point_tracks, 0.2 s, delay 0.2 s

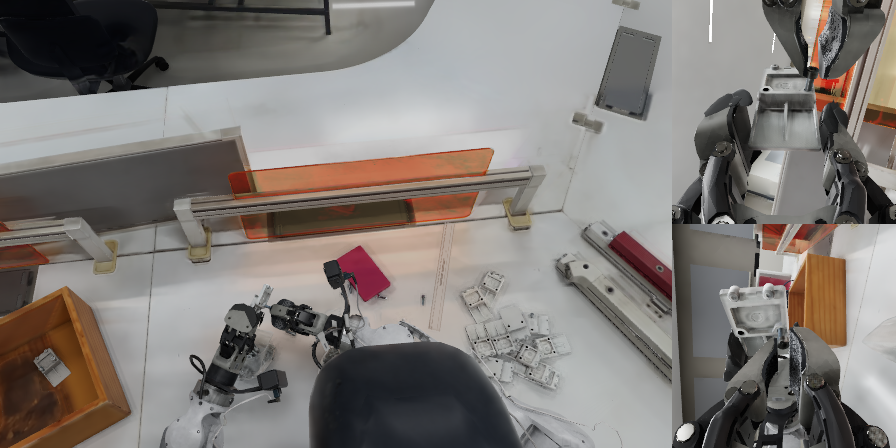R -120 169 1042, -92 -26 28, 17 37 91, 8. L -163 173 1030, 42 -89 19, 19 29 94, 48. Camera 1257, -2 -50 -87
0: (331.3, 329.7, 1.009)
1: (272.9, 308.7, 1.029)
2: (276.9, 311.8, 1.055)
10: (224.0, 371.2, 1.007)
11: (257.9, 315.2, 1.062)
12: (246.0, 310.5, 0.998)

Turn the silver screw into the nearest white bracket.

0: (330.5, 329.5, 1.009)
1: (272.4, 309.7, 1.033)
2: (275.9, 310.2, 1.052)
10: (224.2, 370.6, 1.009)
11: (256.2, 314.2, 1.042)
12: (252.0, 312.5, 1.019)
